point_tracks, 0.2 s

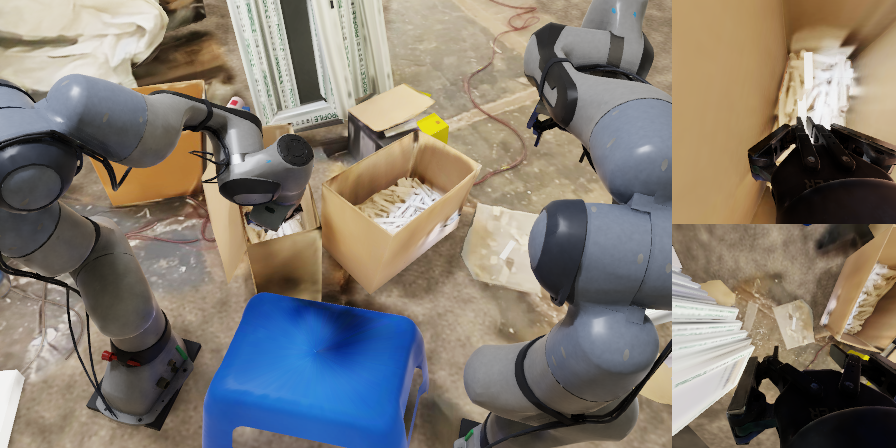R 452 -145 1144, 0 64 77, -86 -39 33, 87. L -155 5 1309, -24 40 88, 90 -24 35, 14. Camera 1184, 0 -64 -77
0: (577.9, 105.4, 1.052)
1: (585.0, 161.9, 1.127)
2: (532.9, 143.4, 1.162)
10: (276.9, 204.1, 1.203)
11: (276.0, 224.5, 1.315)
12: (262.3, 228.0, 1.303)

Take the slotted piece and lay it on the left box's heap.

0: (577.9, 105.0, 1.051)
1: (585.1, 161.7, 1.126)
2: (532.8, 143.1, 1.161)
10: (277.3, 205.0, 1.204)
11: (274.1, 226.0, 1.314)
12: (266.0, 228.1, 1.307)
